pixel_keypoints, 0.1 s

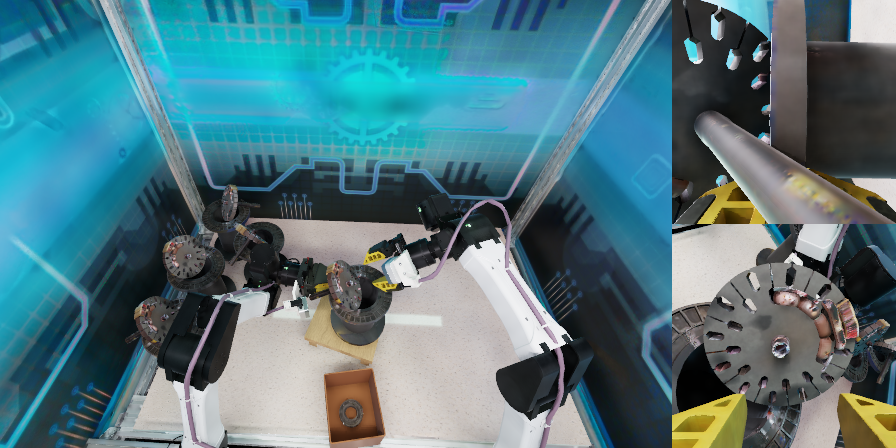R 81 105 693, -86 38 34, -43 -90 -9, 44. L 1 145 770, 98 16 -13, 1 62 79, 13. Camera 895, 1 -68 -73

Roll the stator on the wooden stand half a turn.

R588542500542588500531553500 L455577511500593505501586520
